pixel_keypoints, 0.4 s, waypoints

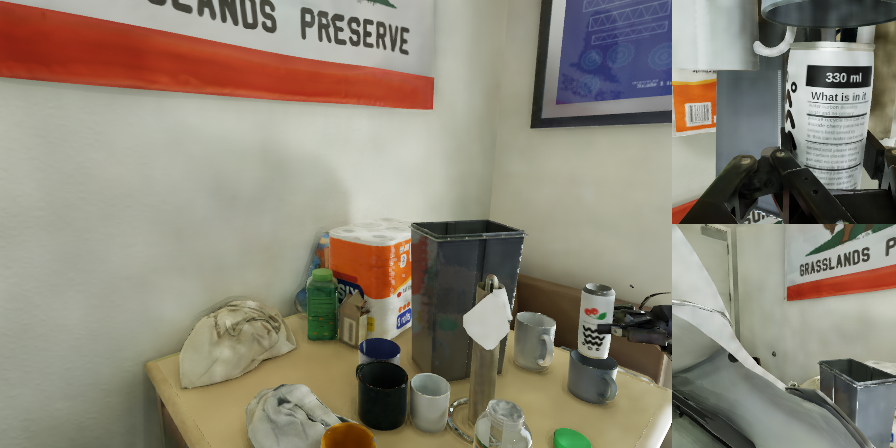R 557 211 809, -96 7 26, -24 21 -95, 52. Camera 538, 0 -98 -20

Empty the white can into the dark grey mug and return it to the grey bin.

R825653503751641507766667500
